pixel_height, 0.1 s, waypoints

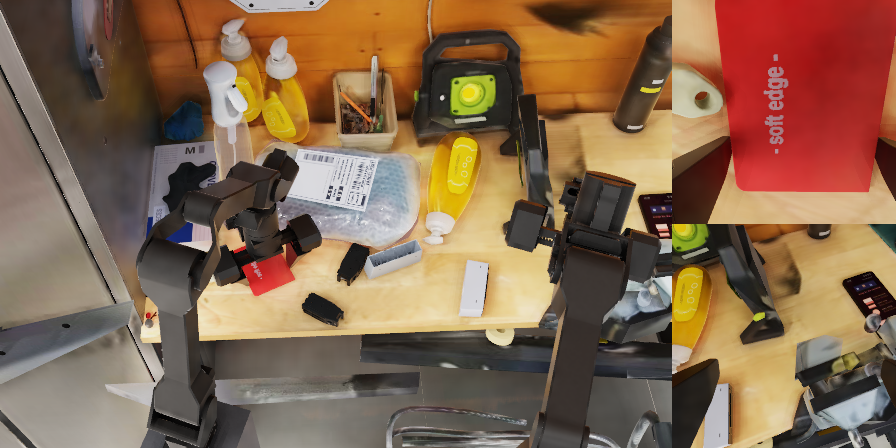R 331 905 599, 25 67 70, 94 0 -33, 86. L -121 1163 683, 0 100 -2, 90 1 44, 74. Camera 1175, 0 83 56, 100 0 0

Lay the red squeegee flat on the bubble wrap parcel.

R579230271 L266264081500500500495
